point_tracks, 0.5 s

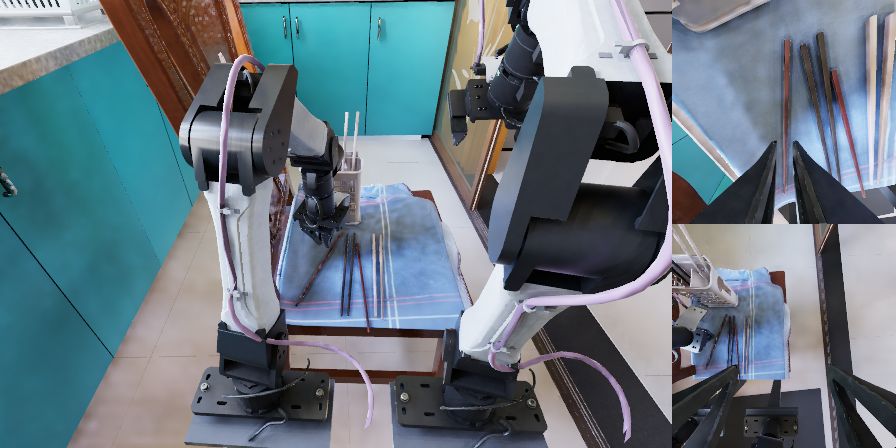R 236 -135 535, 7 39 92, 100 0 -8, 90. L -26 39 762, 6 73 68, 93 22 -30, 15. Camera 556, -4 -79 -62
0: (519.7, 77.5, 0.425)
1: (451.3, 138.1, 0.539)
2: (523.8, 136.7, 0.531)
10: (319.5, 199.4, 0.680)
11: (331.5, 243.2, 0.757)
12: (317.1, 239.5, 0.767)

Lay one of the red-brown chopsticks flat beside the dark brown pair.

0: (519.6, 77.5, 0.424)
1: (451.3, 138.1, 0.539)
2: (523.7, 136.7, 0.531)
10: (317.8, 197.1, 0.679)
11: (331.7, 240.8, 0.756)
12: (316.9, 237.1, 0.768)
